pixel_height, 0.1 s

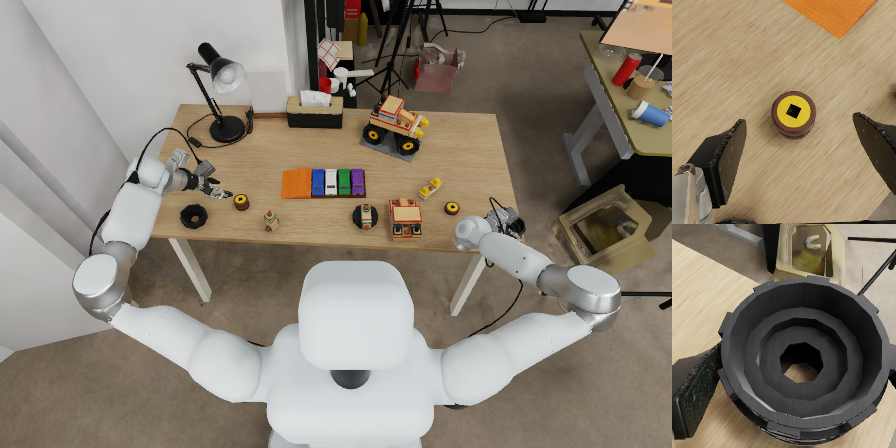R 594 1133 728, 68 61 41, 51 0 -86, 92. L -381 1040 823, 42 80 43, 71 0 -70, 67. Camera 1177, 0 84 55, 100 1 0

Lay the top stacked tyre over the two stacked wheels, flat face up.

R512226048500500500485 L227189139502502498501
